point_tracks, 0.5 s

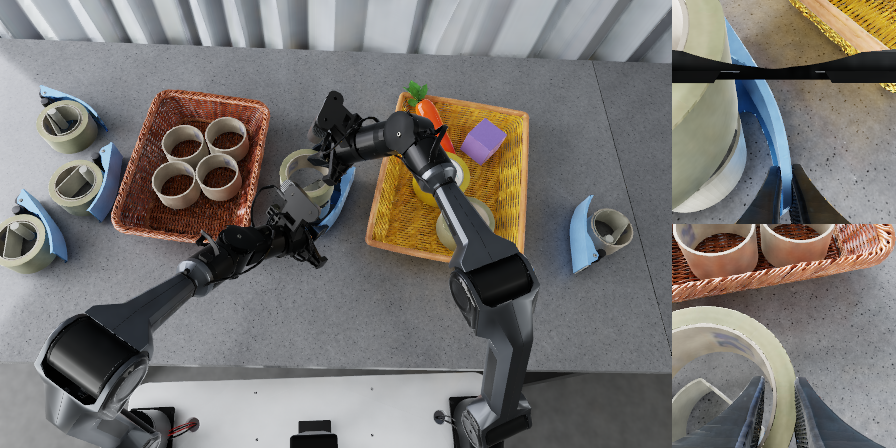R -36 -129 874, -68 6 73, 34 -86 39, 16. L -31 8 896, 56 -18 81, 66 69 -30, 5. Camera 868, 4 -40 -92
0: (363.4, 143.2, 0.786)
1: (313.4, 162.8, 0.867)
2: (320.2, 147.6, 0.881)
10: (278.4, 240.9, 0.798)
11: (323.9, 232.6, 0.892)
12: (315.4, 223.5, 0.900)

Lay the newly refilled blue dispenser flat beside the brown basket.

0: (367.0, 147.0, 0.782)
1: (318.7, 164.2, 0.866)
2: (322.5, 155.5, 0.874)
10: (278.4, 240.9, 0.798)
11: (323.0, 231.7, 0.893)
12: (316.2, 224.4, 0.899)
